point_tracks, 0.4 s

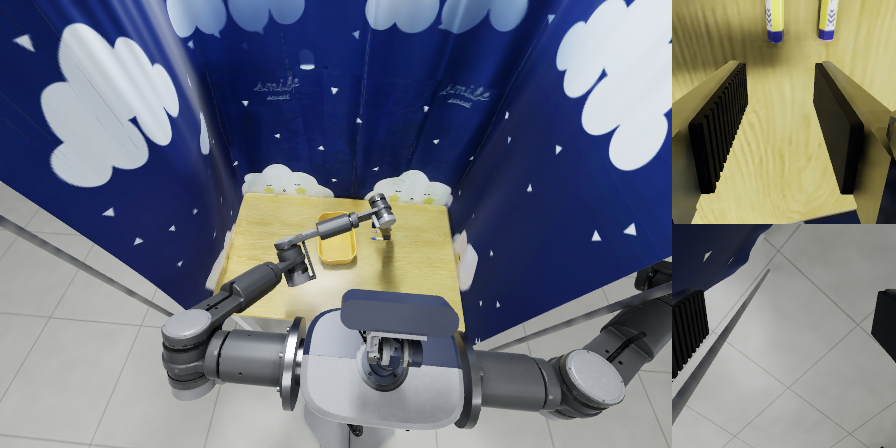R 594 85 829, -3 55 83, 81 -48 34, 74. L 226 41 1247, 28 35 89, 9 -94 34, 32. Camera 1154, 0 -53 -85
0: (574.4, 231.5, 0.729)
1: (535.1, 262.5, 0.813)
2: (553.6, 245.6, 0.845)
10: (385.3, 223.6, 1.140)
11: (388.9, 227.8, 1.256)
12: (388.6, 239.3, 1.238)

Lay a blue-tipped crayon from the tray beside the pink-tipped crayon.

0: (574.3, 231.4, 0.729)
1: (535.0, 262.4, 0.813)
2: (553.5, 245.5, 0.845)
10: (386.5, 215.8, 1.101)
11: (390.1, 217.7, 1.222)
12: (389.8, 235.8, 1.195)
